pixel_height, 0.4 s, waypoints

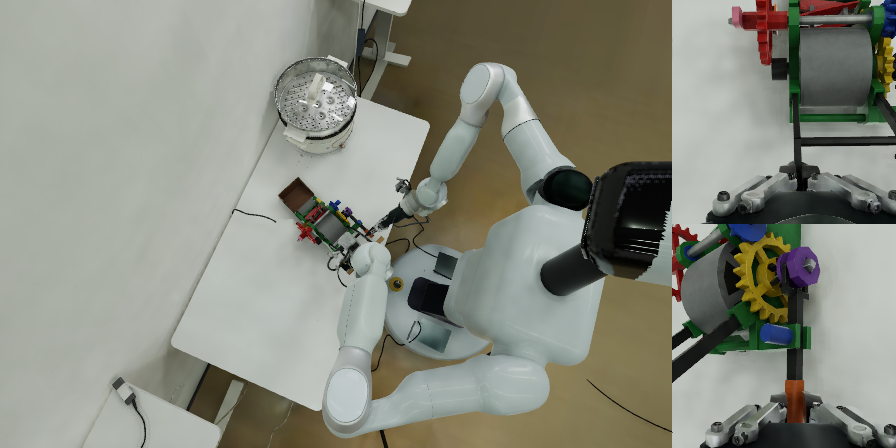R 118 1291 268, -66 68 -32, 50 71 50, 15. L 30 1197 167, -20 96 18, 72 2 70, 6. Camera 1336, 0 97 23, 100 0 0

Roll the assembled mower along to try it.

R370232045501484501485 L345258139500500500494
